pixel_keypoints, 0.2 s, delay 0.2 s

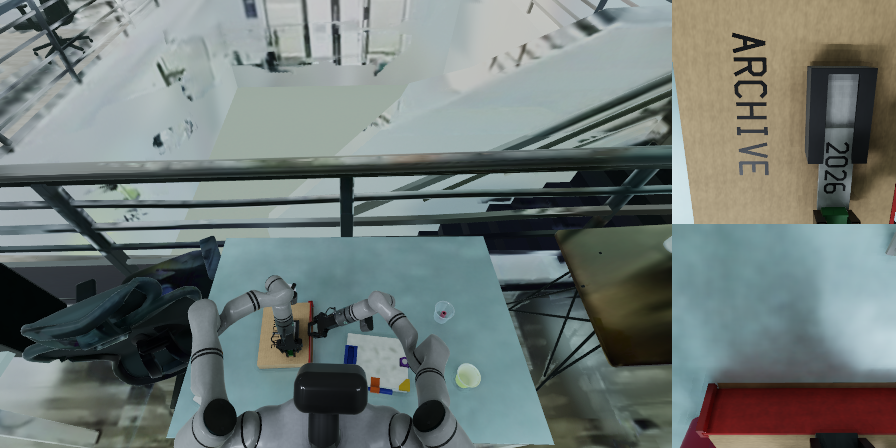R -87 387 1183, -74 44 51, 3 78 -62, 35. L -158 451 1123, 4 82 57, 100 -4 -1, 20. Camera 1233, -3 -62 -78

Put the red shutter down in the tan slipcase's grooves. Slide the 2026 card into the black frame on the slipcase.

R501643499477653490477661509 L451656505460688505452688505
